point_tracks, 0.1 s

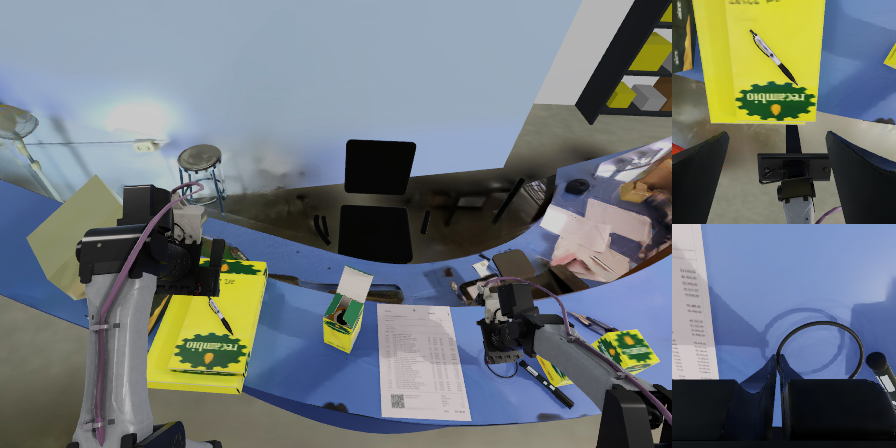R 372 329 857, -5 41 91, 100 -4 7, 3. L -271 122 663, 0 23 97, 100 5 -1, 87. Camera 885, 1 -66 -75
0: (512.5, 354.7, 0.748)
1: (483.1, 358.4, 0.856)
2: (492.0, 357.8, 0.858)
10: (162.4, 284.4, 0.546)
11: (221.3, 289.6, 0.662)
12: (165.3, 286.8, 0.663)

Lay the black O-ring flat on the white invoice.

0: (499.9, 340.4, 0.739)
1: (471.6, 343.0, 0.850)
2: (479.5, 341.9, 0.852)
10: (162.4, 284.3, 0.546)
11: (221.3, 289.6, 0.662)
12: (165.2, 286.8, 0.663)
